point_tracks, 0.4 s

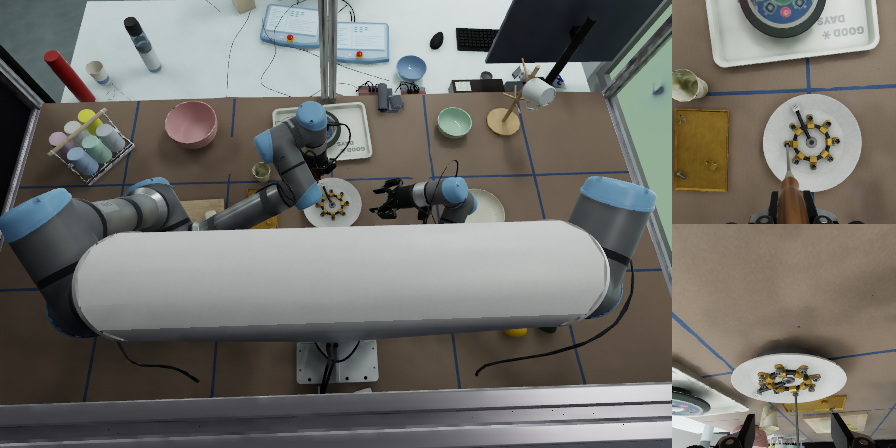R 130 -78 1430, -75 7 66, -23 90 -36, 69. L -66 -154 1326, -1 38 93, 100 1 1, 25. Camera 1438, 1 -37 -93
0: (403.7, 197.2, 1.351)
1: (376.5, 189.9, 1.447)
2: (371.2, 212.8, 1.414)
10: (313.9, 155.7, 1.215)
11: (322.2, 175.7, 1.326)
12: (308.1, 175.5, 1.325)

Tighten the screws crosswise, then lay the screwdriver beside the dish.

0: (403.7, 197.2, 1.351)
1: (376.4, 189.8, 1.447)
2: (371.2, 212.8, 1.414)
10: (313.9, 156.0, 1.216)
11: (318.3, 176.7, 1.326)
12: (312.2, 175.0, 1.328)
